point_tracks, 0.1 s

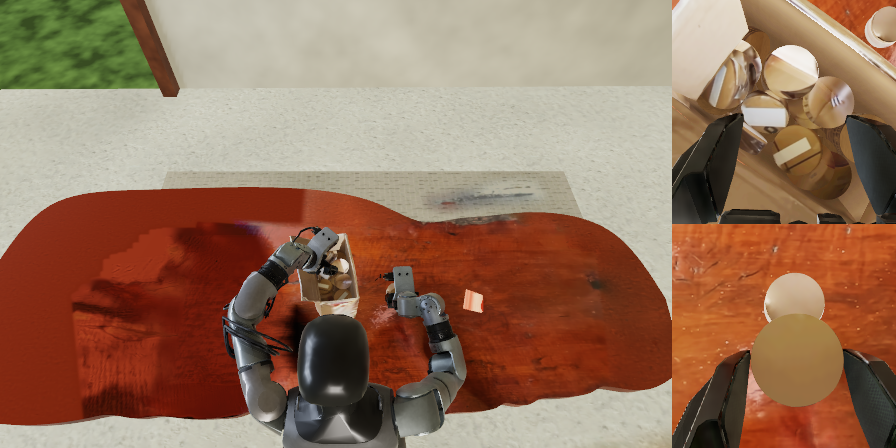R 177 205 1112, 0 4 100, 100 -1 0, 49. L -24 109 1075, 43 21 88, 69 55 -47, 60. Camera 1117, -2 -57 -82
0: (406.2, 303.4, 0.992)
1: (386.5, 296.8, 1.112)
2: (411.0, 296.5, 1.111)
10: (305.3, 258.3, 0.970)
11: (337.3, 273.1, 1.057)
12: (317.5, 255.5, 1.094)

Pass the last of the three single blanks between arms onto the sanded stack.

0: (407.0, 302.4, 0.992)
1: (389.0, 295.4, 1.112)
2: (411.2, 295.3, 1.111)
10: (304.9, 258.5, 0.972)
11: (336.4, 273.4, 1.059)
12: (316.6, 255.8, 1.096)
